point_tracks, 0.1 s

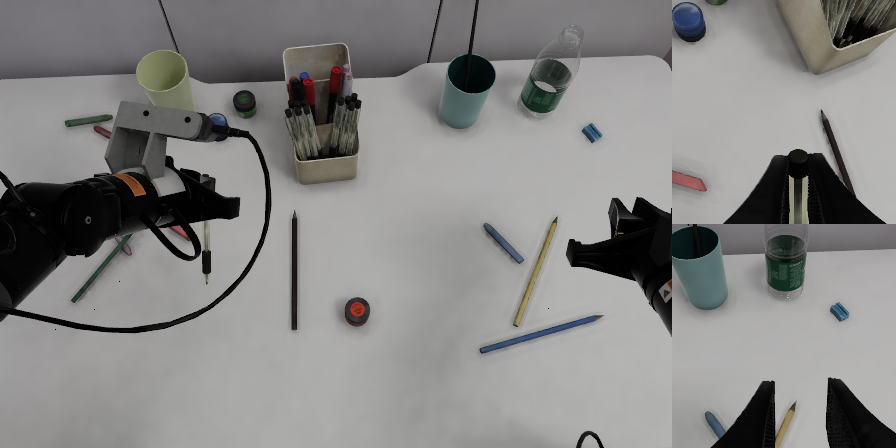R 309 -15 667, 1 -57 82, 100 -1 -2, 20. L -153 -43 716, 33 -18 93, 94 18 -30, 8. Camera 838, 0 -39 -92
0: (678.4, 284.0, 0.569)
1: (609.5, 210.4, 0.667)
2: (647.5, 209.9, 0.667)
10: (134.8, 200.8, 0.605)
11: (211.8, 187.8, 0.712)
12: (190.1, 183.7, 0.721)

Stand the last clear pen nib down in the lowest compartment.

0: (678.4, 284.2, 0.569)
1: (609.2, 210.3, 0.667)
2: (647.9, 209.9, 0.667)
10: (154.2, 164.0, 0.576)
11: (236.1, 136.9, 0.674)
12: (220.4, 133.0, 0.681)
